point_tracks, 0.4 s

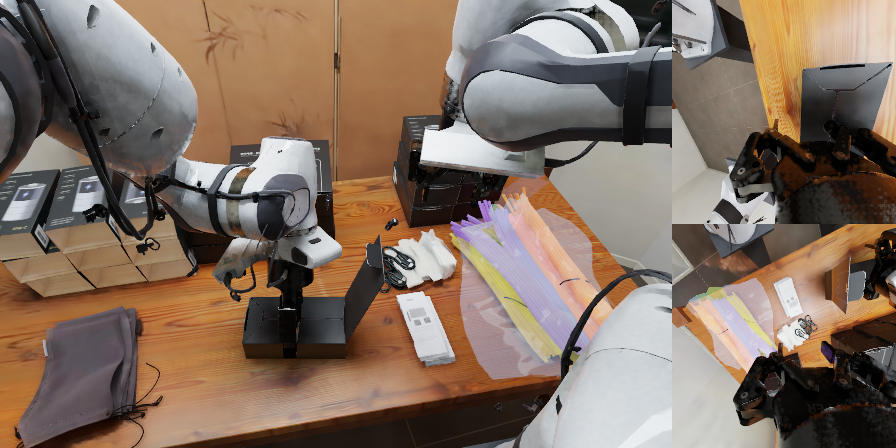R 174 -38 665, 1 64 76, -98 -13 12, 70. L -75 201 738, -1 94 33, -1 -33 94, 81. Camera 720, 0 -71 -70
0: (466.0, 137.3, 0.574)
1: (478.6, 202.9, 0.660)
2: (419.4, 195.7, 0.671)
10: (290.9, 278.0, 0.699)
11: (294.7, 324.7, 0.786)
12: (289.8, 359.5, 0.691)

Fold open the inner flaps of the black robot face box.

0: (466.0, 137.5, 0.574)
1: (478.6, 203.0, 0.660)
2: (419.2, 195.8, 0.671)
10: (288.6, 277.6, 0.663)
11: (293.9, 322.9, 0.756)
12: (288.4, 361.9, 0.663)
